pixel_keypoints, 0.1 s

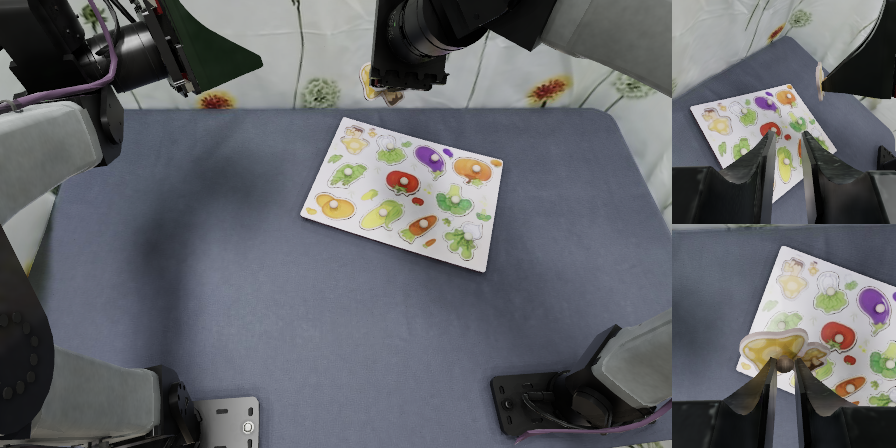R 60 -175 486, -15 -26 96, 99 3 16, 13. L -103 -191 462, 86 -44 28, 45 37 -81, 18. Camera 565, 4 -48 -88

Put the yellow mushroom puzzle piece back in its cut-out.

R577269558536300552551296546 L302306489411252490400251497
